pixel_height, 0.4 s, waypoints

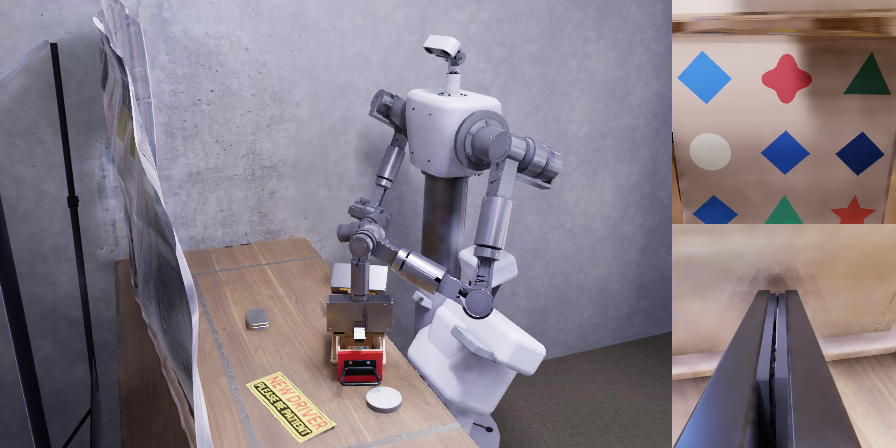R 54 875 1588, -13 58 -80, -99 0 17, 0. L 59 877 1383, 0 100 0, -100 0 1, 68. Camera 924, 0 34 94, 100 0 0

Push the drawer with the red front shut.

R354319048499500500500 L358358048500500500499
